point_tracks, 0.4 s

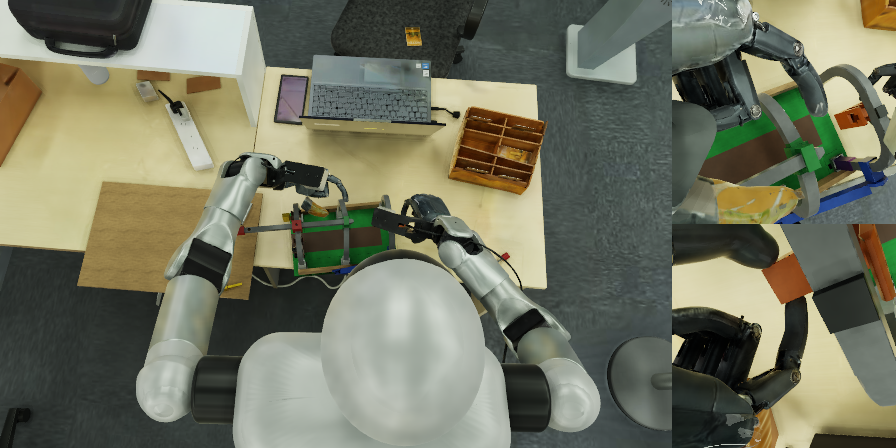R 169 -3 1301, -35 33 88, -7 -94 33, 22, tips 28 111 125, 18 140 134, 2 107 74, -19 110 78, -39 109 74. L -4 -38 1175, 49 85 18, -68 50 -54, 52, tips 55 -103 120, 62 -161 129, 28 -105 67, 7 -114 72, -12 -119 68. Camera 1323, 0 -33 -94
0: (428.8, 205.4, 1.196)
1: (405.2, 230.9, 1.294)
2: (403.2, 215.0, 1.308)
3: (0.028, 0.111, 0.125)
4: (0.018, 0.140, 0.134)
5: (0.002, 0.107, 0.074)
6: (-0.019, 0.110, 0.078)
7: (-0.039, 0.109, 0.074)
10: (307.4, 159.9, 1.154)
11: (323.0, 214.8, 1.156)
12: (344.8, 199.3, 1.195)
13: (0.055, -0.103, 0.120)
14: (0.062, -0.161, 0.129)
15: (0.028, -0.105, 0.067)
16: (0.007, -0.114, 0.072)
17: (-0.012, -0.119, 0.068)

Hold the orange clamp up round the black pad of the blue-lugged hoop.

0: (428.8, 204.9, 1.192)
1: (404.6, 226.3, 1.294)
2: (403.7, 218.7, 1.300)
4: (0.018, 0.139, 0.134)
10: (307.4, 159.9, 1.154)
11: (322.0, 215.4, 1.155)
12: (345.6, 198.7, 1.197)
13: (0.055, -0.104, 0.120)
